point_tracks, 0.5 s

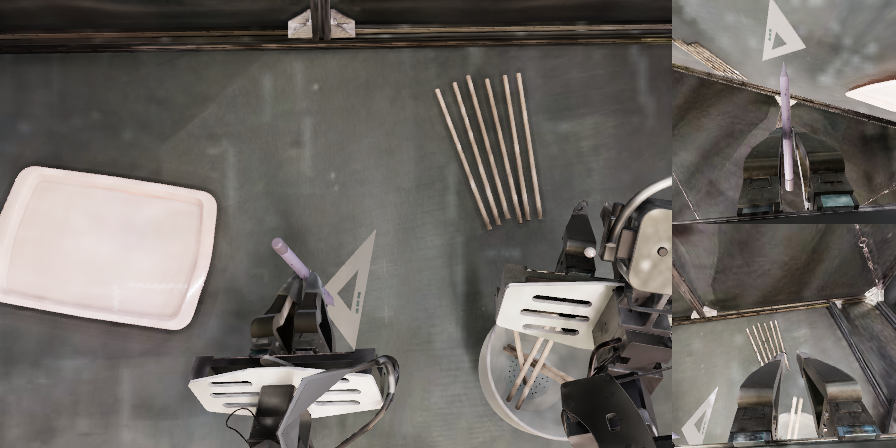R 197 -6 530, 12 -70 71, 99 12 -6, 10. L -26 53 607, 13 -68 73, -95 12 28, 8. Camera 703, 0 -29 -96
0: (622.5, 345.7, 0.445)
1: (576.1, 213.6, 0.531)
2: (616.1, 218.2, 0.529)
10: (281.1, 404.2, 0.520)
11: (291.1, 286.4, 0.611)
12: (321.9, 283.2, 0.603)

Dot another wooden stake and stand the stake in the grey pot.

0: (622.9, 232.0, 0.475)
1: (562.3, 156.6, 0.579)
2: (598.5, 158.5, 0.578)
10: (280.7, 404.0, 0.520)
11: (295.4, 285.8, 0.610)
12: (317.1, 283.5, 0.604)
